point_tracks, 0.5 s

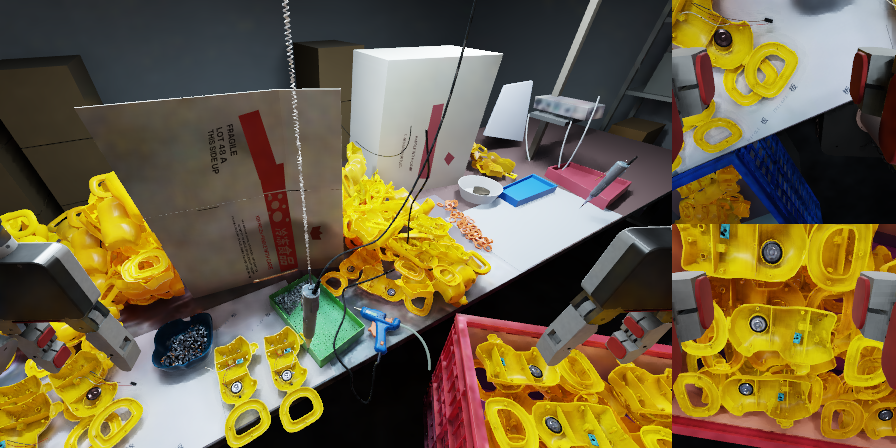R 426 223 503, 0 80 61, 100 0 0, 106. L -432 245 522, -2 80 60, 100 1 1, 105. Base. Head 0 37. Camera 713, -1 -80 -60
0: (624.0, 310.2, 0.430)
1: (546.1, 353.0, 0.503)
2: (619.1, 352.8, 0.503)
10: (58.1, 320.7, 0.450)
11: (130.5, 360.9, 0.523)
12: (59.8, 360.3, 0.521)
base: (0.000, 0.000, 0.000)
head: (0.000, 0.653)

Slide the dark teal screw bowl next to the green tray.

0: (623.9, 310.0, 0.430)
1: (546.1, 353.0, 0.503)
2: (619.0, 352.7, 0.503)
10: (58.1, 320.7, 0.450)
11: (130.4, 361.0, 0.523)
12: (60.0, 360.4, 0.521)
base: (0.025, 0.005, -0.017)
